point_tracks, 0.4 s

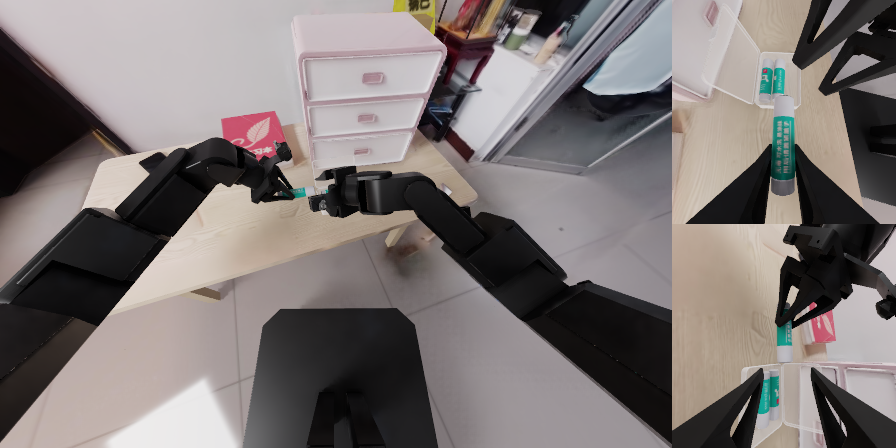R -35 -82 465, -71 -15 69, -14 -93 -34, 55. L -122 -81 494, 60 26 76, 27 82 -50, 24. Base. Camera 483, 1 -50 -87
0: (360.3, 192.2, 0.382)
1: (324.2, 205.3, 0.478)
2: (319.1, 175.5, 0.452)
10: (245.4, 171.7, 0.403)
11: (290.8, 199.5, 0.483)
12: (288.3, 186.9, 0.505)
base: (0.000, 0.000, 0.000)

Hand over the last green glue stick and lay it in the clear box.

0: (360.3, 192.9, 0.378)
1: (323.6, 205.7, 0.474)
2: (318.4, 175.4, 0.447)
10: (251.5, 171.2, 0.403)
11: (295.7, 197.8, 0.484)
12: (293.9, 188.1, 0.501)
